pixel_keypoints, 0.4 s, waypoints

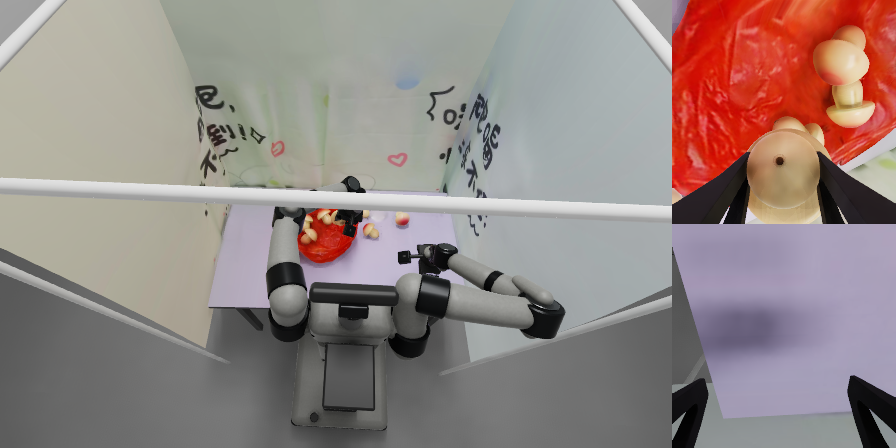R 322 164 1151, 0 50 87, 6 -87 50, 88. L 20 -16 1275, -44 39 81, -89 -30 -34, 40. Camera 1230, 0 -51 -86

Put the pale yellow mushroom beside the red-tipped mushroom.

R596546500588590498586544502 L533471498517497500528495498
